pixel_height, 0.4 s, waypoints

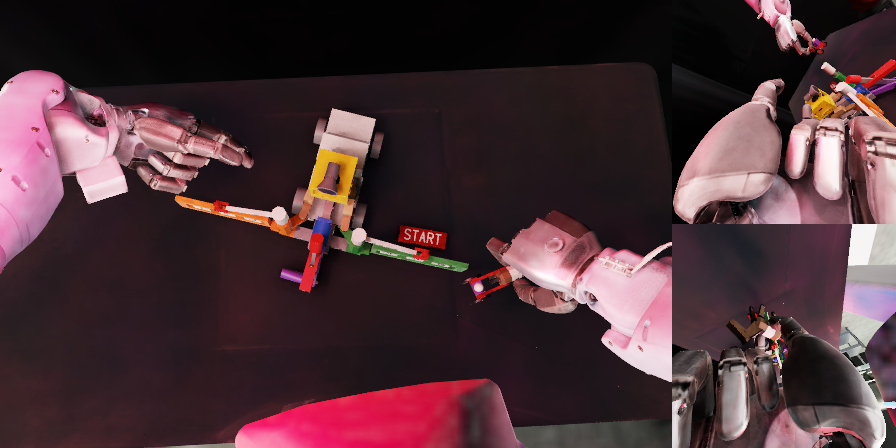R 237 780 96, 2 100 0, 39 -1 -92, 18, tips -49 -75 197, -46 -102 197, -28 -75 101, -8 -76 93, 11 -84 84. L -122 695 222, 89 3 -45, 8 97 24, 47, tips -52 67 197, -51 125 197, -28 79 97, -7 80 91, 12 87 82. Camera 946, 0 98 20, 100 0 0

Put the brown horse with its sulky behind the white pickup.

R449309112499446499482i500500500 L237163251500500500502t500500500i500499500m500500500r500500500
